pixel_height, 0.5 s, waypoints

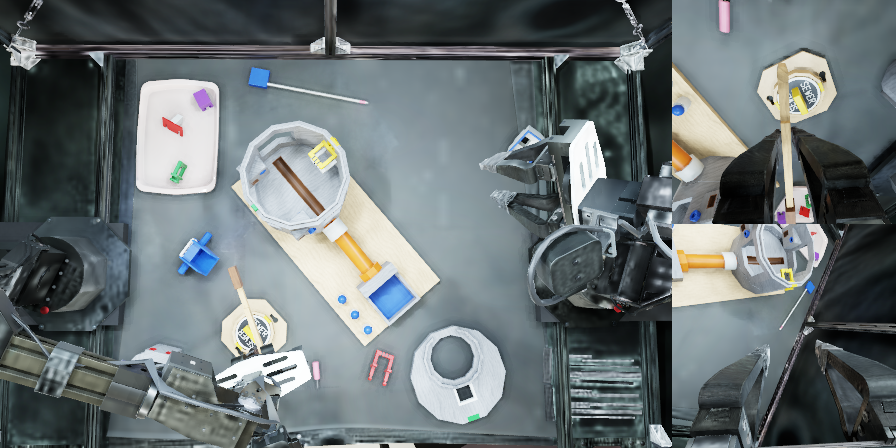R 191 494 99, -64 72 25, -43 -61 66, 40. L -104 718 -132, -5 99 12, -94 -1 -33, 7. Camera 846, 2 99 10, 100 -2 0

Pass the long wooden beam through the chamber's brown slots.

R446205369477473487485 L284291155578544505493
